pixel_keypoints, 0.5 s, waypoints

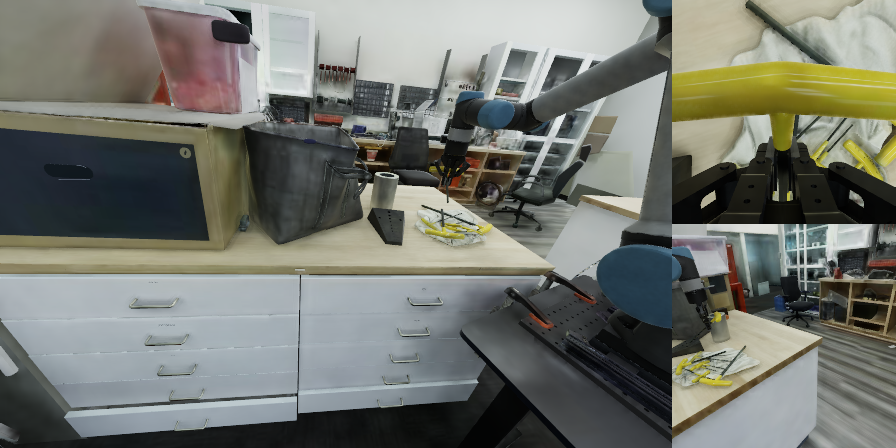R 429 -165 886, -2 86 52, 98 13 -18, 7. Camera 386, 9 -89 -45

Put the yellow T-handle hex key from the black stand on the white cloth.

R634437639626477558629478559
